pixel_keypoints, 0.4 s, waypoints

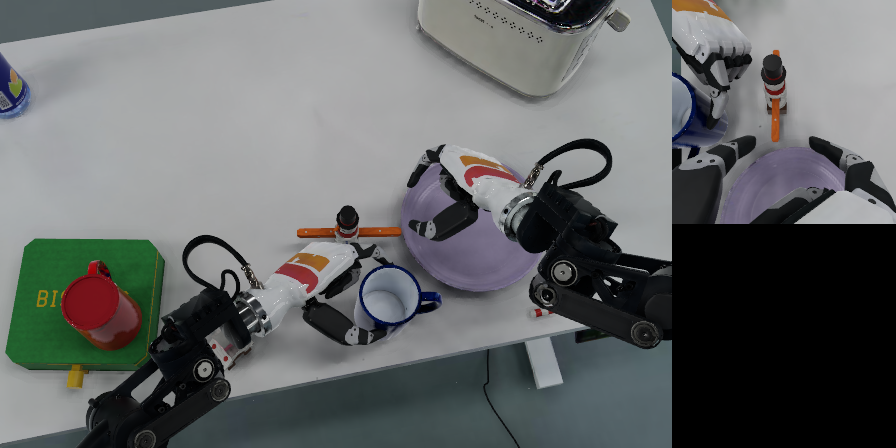R 95 -27 883, -66 29 70, -1 -93 37, 45, tips -7 98 205, -9 166 211, -16 119 145, -37 124 145, -55 128 144. L 52 91 872, 83 44 35, 32 -88 34, 71, tips -16 100 185, -14 196 188, 1 134 131, 21 141 129, 39 150 128. Camera 948, 0 -37 -93

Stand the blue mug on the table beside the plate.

R656417500578508499576428501t500501500i500500500m500500500 L461548514550583504538637523t500500500i500500500
